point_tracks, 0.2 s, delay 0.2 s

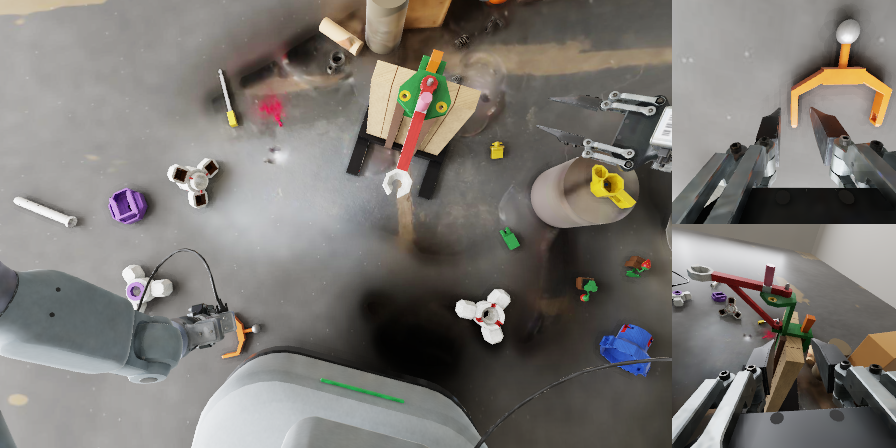R 290 -147 524, -83 -37 42, 28 -93 -25, 36. L -273 222 925, 9 6 99, 23 97 -8, 27. Camera 967, -5 -7 -100
0: (657.1, 139.3, 0.473)
1: (543.2, 135.3, 0.531)
2: (560.8, 93.5, 0.516)
10: (198.5, 327.9, 0.806)
11: (222.9, 327.5, 0.923)
12: (218.8, 307.9, 0.927)

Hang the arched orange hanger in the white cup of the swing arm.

0: (657.1, 139.4, 0.473)
1: (543.1, 135.5, 0.531)
2: (561.0, 93.3, 0.516)
10: (202.1, 326.1, 0.824)
11: (225.4, 325.9, 0.942)
12: (221.4, 306.8, 0.946)
